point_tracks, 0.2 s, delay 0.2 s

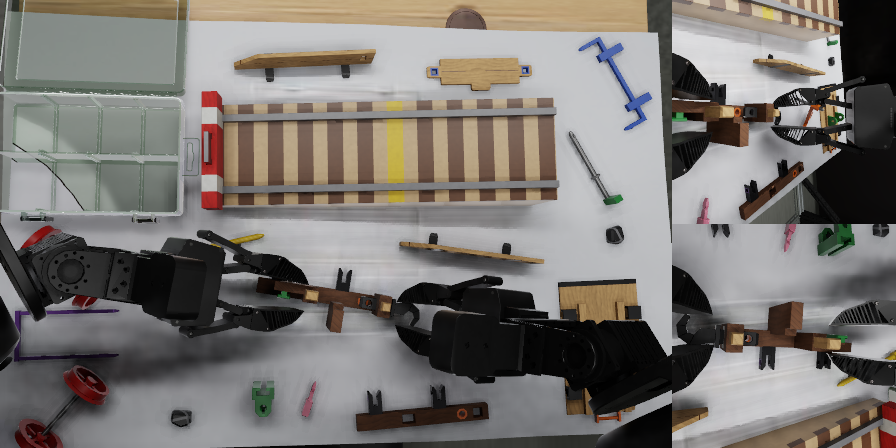R 86 103 665, -58 0 81, 9 -99 7, 25. L -49 77 640, 81 18 56, -17 98 -8, 28. Camera 699, 9 -7 -99
0: (497.2, 331.0, 0.567)
1: (410.2, 335.4, 0.663)
2: (413.5, 295.5, 0.666)
10: (186.3, 281.5, 0.572)
11: (287.3, 317.0, 0.638)
12: (294.8, 273.5, 0.642)

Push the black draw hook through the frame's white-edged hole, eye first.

0: (496.6, 328.8, 0.567)
1: (410.5, 322.9, 0.664)
2: (411.9, 305.1, 0.665)
10: (186.2, 281.5, 0.572)
11: (287.2, 317.2, 0.638)
12: (294.8, 273.1, 0.642)
